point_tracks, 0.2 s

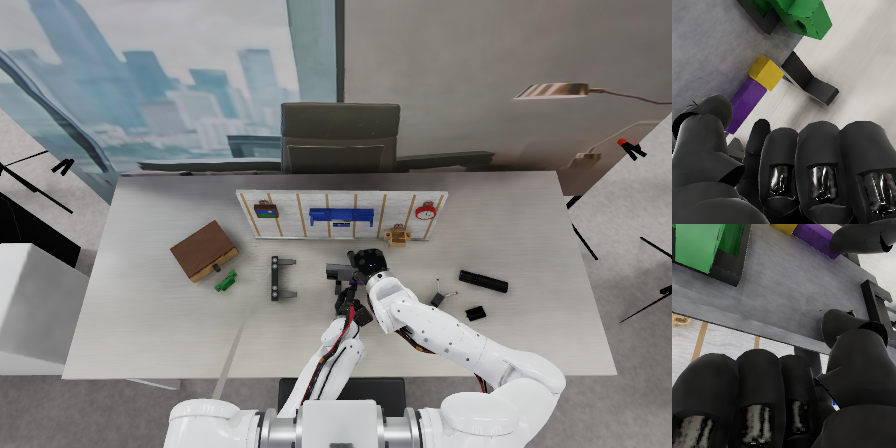R 52 127 1152, -48 33 81, -11 90 -43, 12, tips -12 -137 189, -5 -154 187, -19 -118 105, -9 -115 98, 5 -116 88. L 56 191 1216, 25 -87 41, 4 43 90, 24, tips -18 139 199, -12 165 191, -13 122 113, 1 121 103, 13 122 90. Camera 1233, -2 -45 -89
0: (377.9, 257.3, 1.054)
1: (354.7, 263.2, 1.158)
2: (353.7, 273.8, 1.145)
3: (-0.012, -0.137, 0.189)
4: (-0.005, -0.154, 0.187)
5: (-0.019, -0.118, 0.105)
6: (-0.009, -0.115, 0.098)
7: (0.005, -0.116, 0.088)
10: (344.7, 326.3, 1.166)
11: (354.5, 289.5, 1.235)
12: (354.5, 285.2, 1.196)
13: (-0.018, 0.139, 0.199)
14: (-0.012, 0.165, 0.191)
15: (-0.013, 0.122, 0.113)
16: (0.001, 0.121, 0.103)
17: (0.013, 0.122, 0.090)

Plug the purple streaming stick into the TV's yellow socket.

0: (377.9, 257.3, 1.054)
1: (354.5, 265.2, 1.156)
2: (353.9, 271.8, 1.147)
10: (344.2, 329.7, 1.163)
11: (353.9, 292.7, 1.233)
12: (354.0, 288.3, 1.192)
13: (-0.017, 0.140, 0.199)
